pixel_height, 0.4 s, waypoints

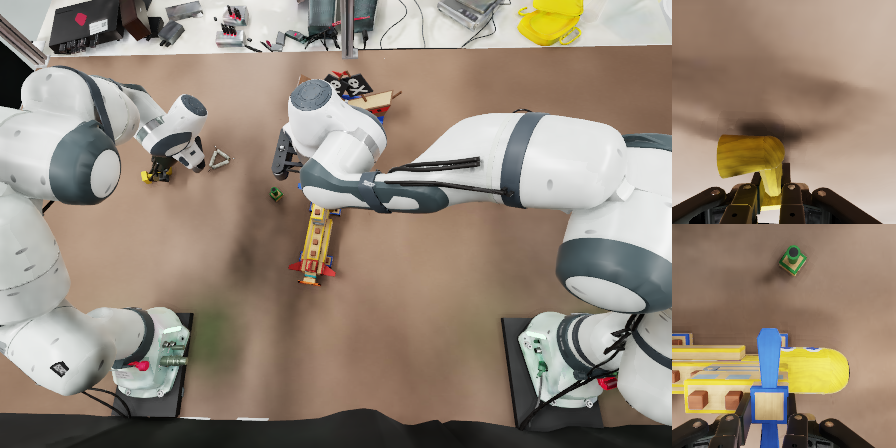R -67 783 361, -3 100 -1, 17 1 99, 31. L -622 924 479, -68 71 -20, 28 0 -96, 17. Camera 946, -4 95 32, 100 4 0

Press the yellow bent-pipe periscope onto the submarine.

R324193139500500496469 L154176021499499501483
